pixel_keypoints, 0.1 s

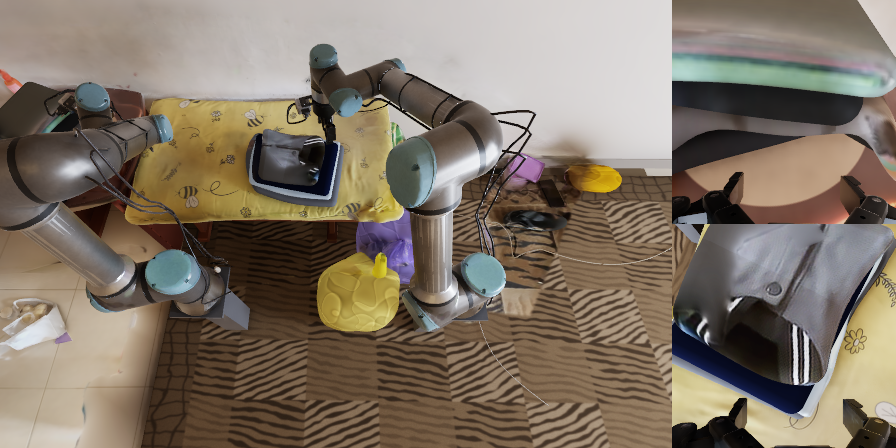R -36 -308 1210, -1 42 91, -30 -87 40, 88. L -796 -294 1183, -53 12 84, 41 -83 37, 87. Camera 1168, 0 -42 -91

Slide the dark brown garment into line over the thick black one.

R489327500494381502485349498 L262349501273351500254384503
